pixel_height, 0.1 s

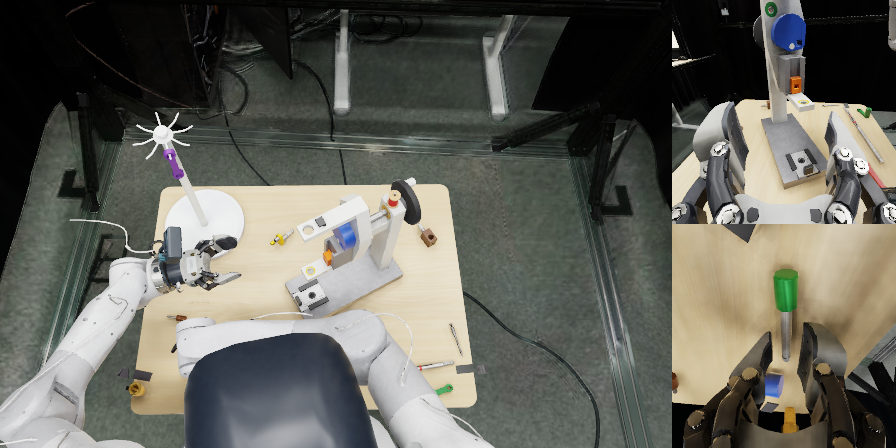R -243 1241 230, 0 100 1, 20 0 -98, 23. L -186 1006 420, 96 -23 17, 18 1 -98, 73. Camera 1255, 2 90 44, 100 -2 0

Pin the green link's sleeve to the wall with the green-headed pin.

R220372014500500500496 L236257249500500500499
